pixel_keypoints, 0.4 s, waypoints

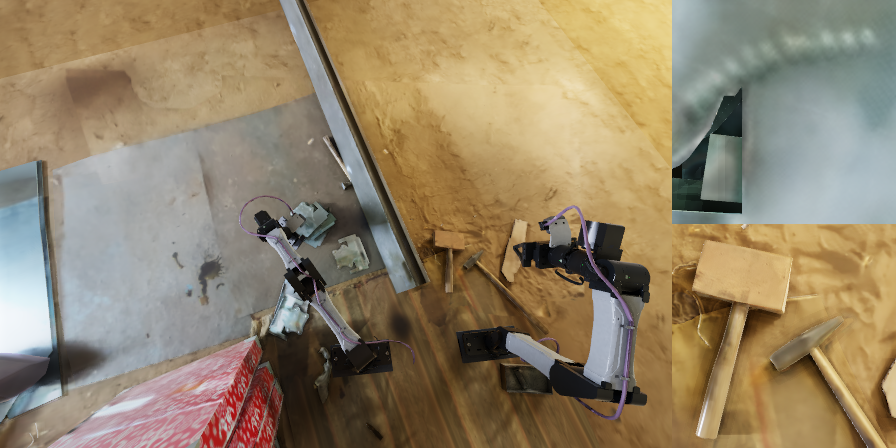R 562 66 804, -4 -16 99, 100 -9 3, 90. L -171 35 1232, 38 -4 92, 72 64 -27, 88. Camera 1204, 0 -30 -95

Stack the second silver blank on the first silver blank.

R732552500 L446515500468521503454502498
